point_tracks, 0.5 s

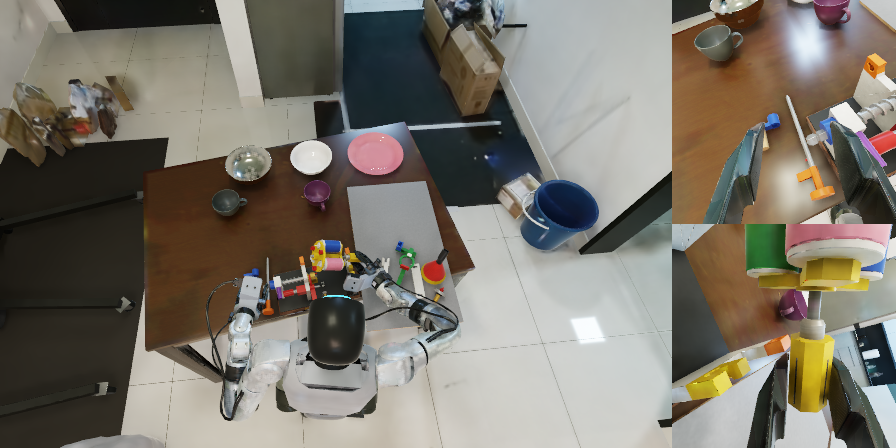R 60 102 1213, -60 -59 54, 31 -79 -52, 27. L -230 175 1136, 11 -58 80, 97 24 4, 49. Camera 1235, 0 -51 -86
0: (380.8, 283.1, 1.148)
1: (352.7, 262.7, 1.225)
2: (357.8, 251.3, 1.201)
10: (244.7, 316.1, 1.040)
11: (268.5, 286.9, 1.138)
12: (245.2, 281.4, 1.135)

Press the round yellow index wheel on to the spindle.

0: (389.3, 281.6, 1.143)
1: (365.7, 267.8, 1.244)
2: (364.8, 258.6, 1.226)
10: (219.6, 318.3, 1.028)
11: (246.7, 296.0, 1.137)
12: (223.2, 293.1, 1.141)
